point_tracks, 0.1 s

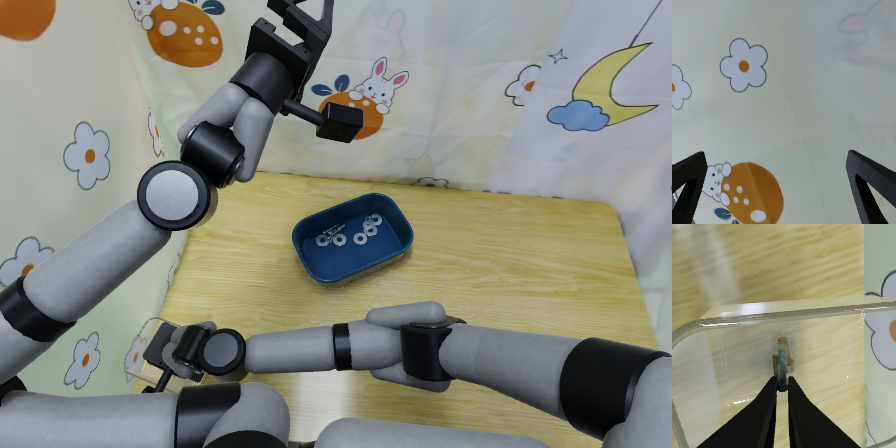R -283 250 772, -29 43 86, -89 -44 -9, 7. L -27 -228 479, 46 -79 40, -32 27 91, 89. Camera 830, 0 -54 -84
0: (180.6, 348.5, 0.669)
1: (189.1, 362.6, 0.773)
2: (175.5, 356.6, 0.771)
10: (256.0, 94.7, 0.431)
11: (300.9, 55.5, 0.529)
12: (327.1, -12.4, 0.430)

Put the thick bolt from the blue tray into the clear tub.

0: (179.2, 348.0, 0.672)
1: (185.7, 360.9, 0.776)
2: (175.7, 356.5, 0.774)
10: (256.1, 94.7, 0.431)
11: (301.0, 55.4, 0.529)
12: (327.2, -12.3, 0.430)
